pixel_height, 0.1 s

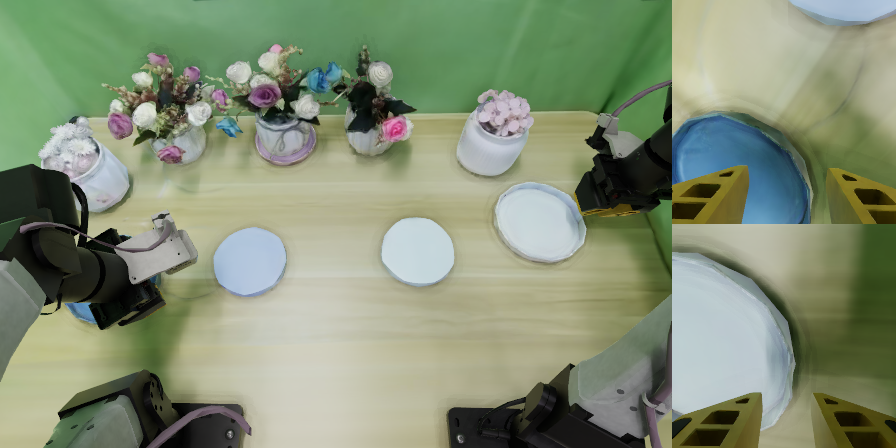R 394 536 316, -13 99 -1, 99 13 -2, 24. L -266 520 193, 5 95 30, 53 23 -82, 39. Camera 584, -1 88 48, 100 1 0

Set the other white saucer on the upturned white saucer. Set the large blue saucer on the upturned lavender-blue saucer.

R595208048500500500499 L119276072492453490492
